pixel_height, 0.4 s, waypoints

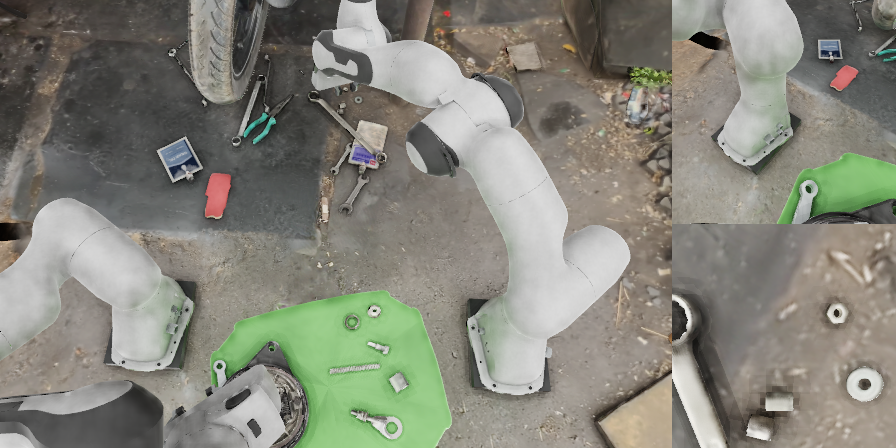R 48 1122 928, -7 99 -13, 91 12 40, 31. L -173 722 65, -32 82 48, 83 0 56, 35. Camera 1187, 2 91 42, 100 -2 0

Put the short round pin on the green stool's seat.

R342103001507501508501 L197405465500500500499
